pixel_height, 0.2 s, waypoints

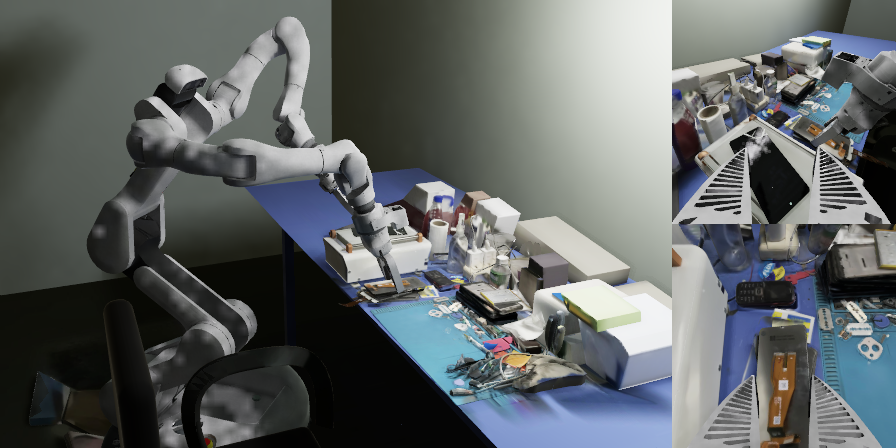R 159 800 1729, 34 93 12, 33 0 -94, 68. L 88 654 1899, 66 65 -38, -50 0 -87, 85. Camera 841, 0 34 94, 100 0 0

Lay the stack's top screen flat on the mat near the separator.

R397281064501526500495 L367211188500500500502
